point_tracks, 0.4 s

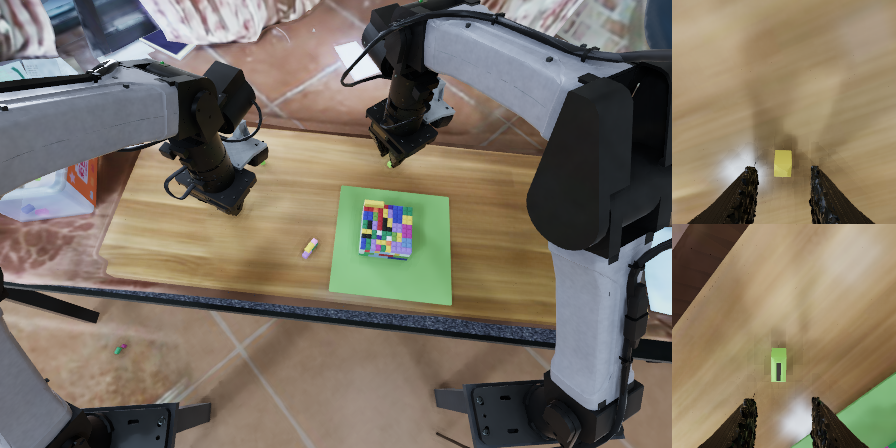R 99 -120 618, -3 42 91, 59 74 -32, 29. L -180 -32 591, -4 42 91, 89 43 -16, 28. Camera 550, 3 -41 -91
0: (405.7, 107.1, 0.509)
1: (382.8, 146.8, 0.626)
2: (400.7, 165.6, 0.610)
10: (209.1, 164.4, 0.483)
11: (241.8, 211.3, 0.587)
12: (217.8, 199.3, 0.595)

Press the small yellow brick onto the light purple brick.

0: (405.7, 107.2, 0.509)
1: (382.8, 146.9, 0.626)
2: (400.7, 165.6, 0.610)
10: (208.2, 162.8, 0.479)
11: (234.2, 206.6, 0.586)
12: (224.2, 201.7, 0.590)
